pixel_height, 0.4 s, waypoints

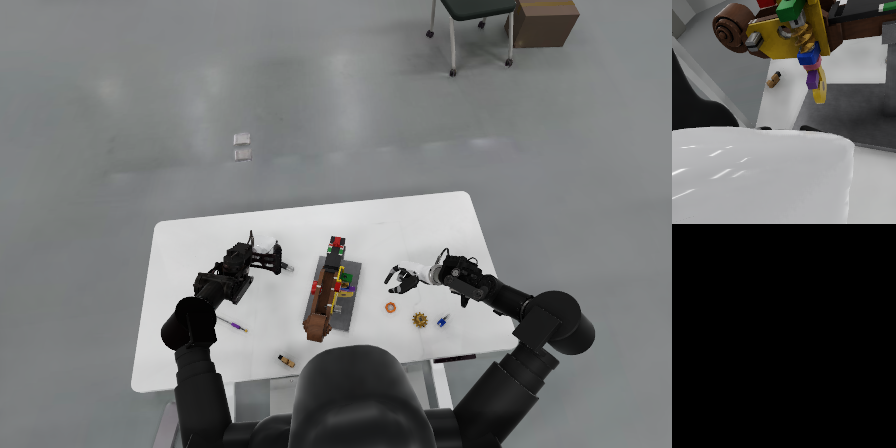R 127 1033 385, -82 45 -35, -18 37 91, 26, tips -57 133 184, -65 177 196, -55 135 143, -77 133 138, -98 136 136. L -230 1156 537, 19 98 -12, 35 5 94, 34, tips 26 131 193, 32 183 203, 30 137 150, 52 135 148, 72 138 148. Camera 1229, -2 87 50, 100 2 0

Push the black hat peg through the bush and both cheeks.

R389287197500500500504i500499500 L273256051511509511498t500499500
